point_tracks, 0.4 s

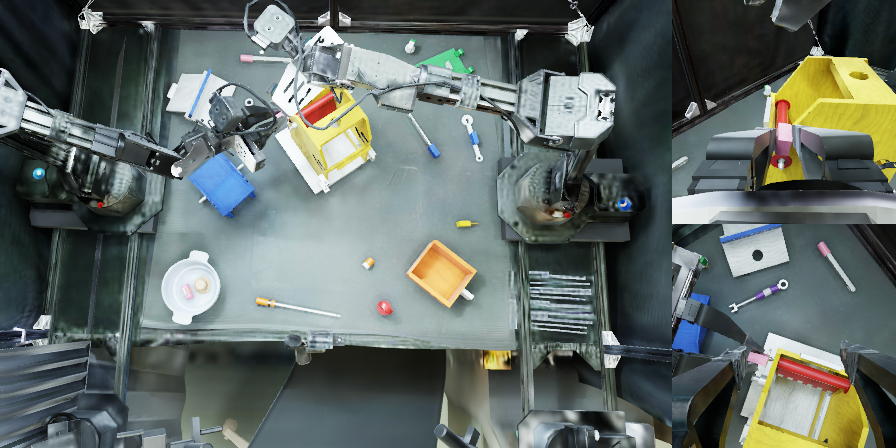R -87 -256 843, -49 -20 85, 57 -81 15, 62. L -111 -208 924, 80 -48 37, 57 80 -19, 12. Camera 1064, 1 -19 -98
0: (318.2, 74.3, 0.741)
1: (272.8, 96.8, 0.837)
2: (300.3, 61.1, 0.849)
10: (223.6, 142.4, 0.880)
11: (282.9, 122.5, 0.921)
12: (273.9, 110.0, 0.927)

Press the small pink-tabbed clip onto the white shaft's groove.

0: (316.4, 103.8, 0.799)
1: (286.2, 130.5, 0.907)
2: (310.7, 96.1, 0.916)
10: (224.0, 146.1, 0.898)
11: (280.2, 124.8, 0.943)
12: (274.7, 116.9, 0.946)
